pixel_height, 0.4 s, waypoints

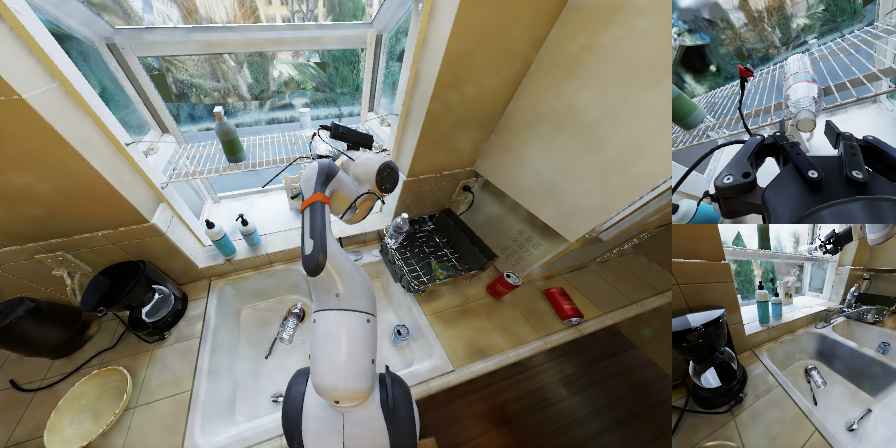R -33 367 641, -41 36 84, 88 40 25, 57. Camera 723, 0 74 67, 100 0 0

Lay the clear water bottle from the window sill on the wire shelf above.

R330162378500500500531
